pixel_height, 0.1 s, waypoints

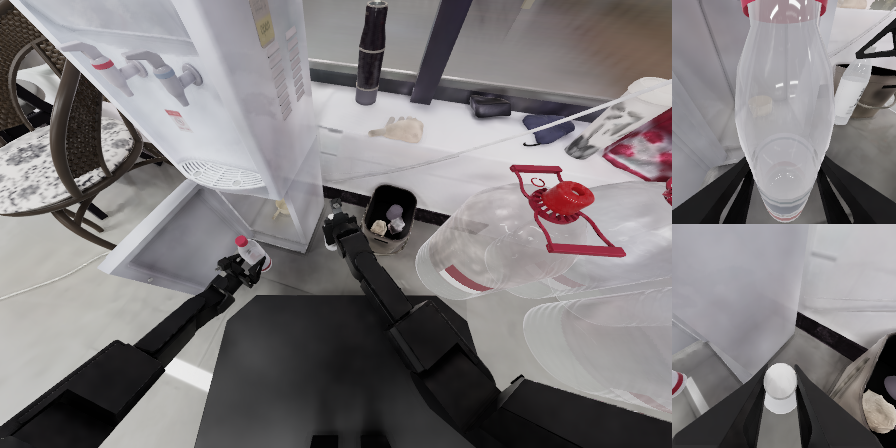R -16 529 324, -34 50 80, 92 1 39, 30. L -276 609 225, 45 18 88, 89 -1 -45, 60. Base. Camera 782, 0 87 50, 100 0 0

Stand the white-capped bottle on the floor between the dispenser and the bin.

R333219251500499498470 L256256172500501500460 B500500500
